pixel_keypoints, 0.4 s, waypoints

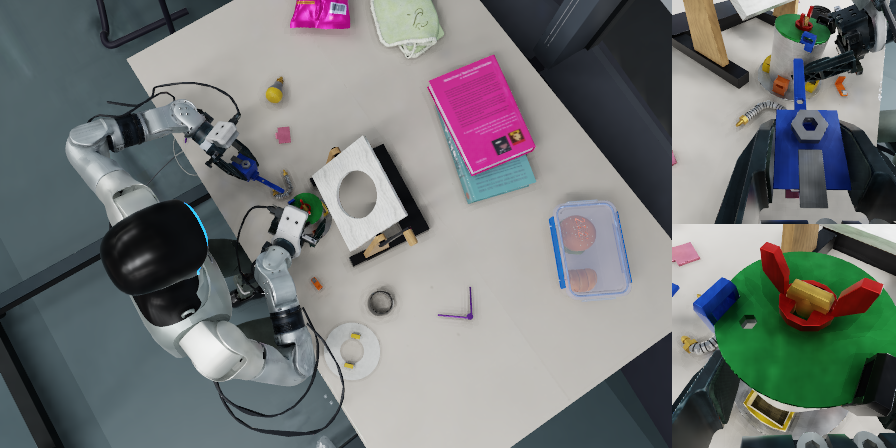R -63 -20 1229, 38 -64 67, 90 43 -10, 71. L -185 -115 1209, 75 62 25, -52 78 -36, 36. Camera 1229, 0 -24 -97

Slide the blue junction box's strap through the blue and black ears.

R446541500455475500487497501 L395326479418408491435392479
